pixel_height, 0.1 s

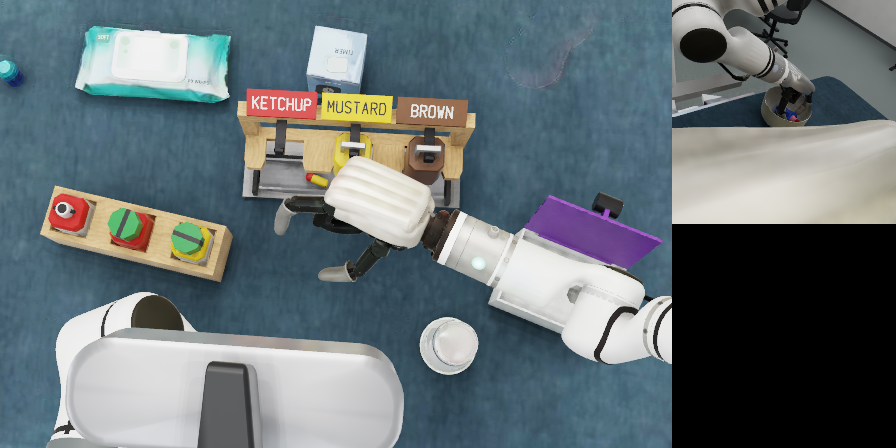R -31 881 134, -75 37 -55, -66 -34 67, 59, tips -21 87 129, -33 141 146, -32 81 87, -42 81 67, -56 83 55. L -269 1083 25, 2 95 33, -99 -1 11, 39, tips -3 92 123, 13 130 146, 18 80 84, 35 78 77, 50 82 63. Camera 1124, 0 98 18, 100 0 0

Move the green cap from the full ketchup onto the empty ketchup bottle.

R307251243500500500505t500500500i500499500 L126359050500500500507t500500500
